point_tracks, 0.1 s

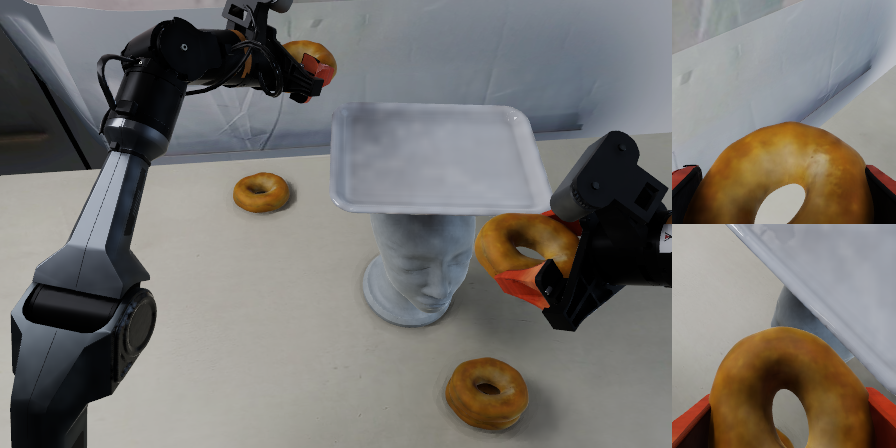R 189 26 487, -49 7 87, 64 -65 41, 78. L -49 -212 663, 53 -25 81, 79 49 -37, 84. Camera 727, 0 -61 -79
0: (665.5, 247.2, 0.382)
1: (507.8, 287.4, 0.466)
2: (557.1, 218.3, 0.507)
10: (235.0, 60.1, 0.566)
11: (329.9, 76.7, 0.644)
12: (269.0, 46.9, 0.682)

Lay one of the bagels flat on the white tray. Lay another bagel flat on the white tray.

0: (657.8, 196.0, 0.380)
1: (503.0, 235.0, 0.470)
2: (559.0, 181.9, 0.505)
10: (265.0, 57.6, 0.529)
11: (359.3, 73.0, 0.609)
12: (297.2, 43.2, 0.644)
